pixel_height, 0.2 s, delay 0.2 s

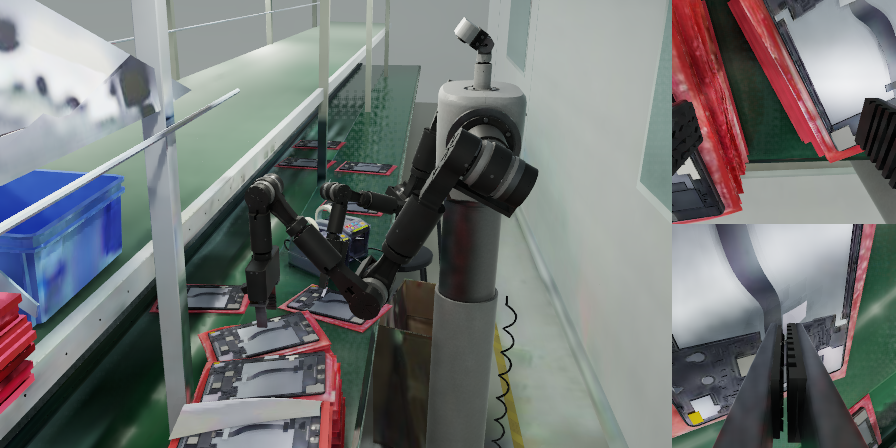R -39 868 1844, -21 92 -33, -49 -39 -78, 2. L -160 723 1379, 3 100 1, 15 -1 99, 80. Camera 930, 0 34 94, 100 0 0

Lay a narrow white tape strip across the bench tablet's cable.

R322284058498498501498 L267313207
